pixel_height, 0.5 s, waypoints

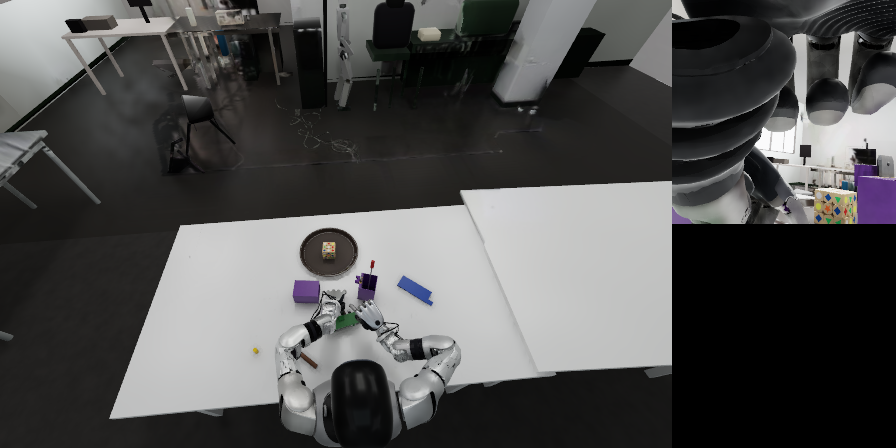R 49 957 386, -51 69 51, 44 72 -53, 36, tips -8 -77 132, -9 -126 132, 4 -79 86, 19 -84 84, 33 -87 74. L 6 1042 447, 20 98 -5, 7 4 100, 76, tips -20 54 138, -21 146 130, -1 79 85, 14 83 83, 28 83 77. Camera 1062, -1 77 64, 100 2 0

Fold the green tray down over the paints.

R354311105500500500503t500499500i500500500m500500500r500500500 L343306018499501500504t500501500i500499500
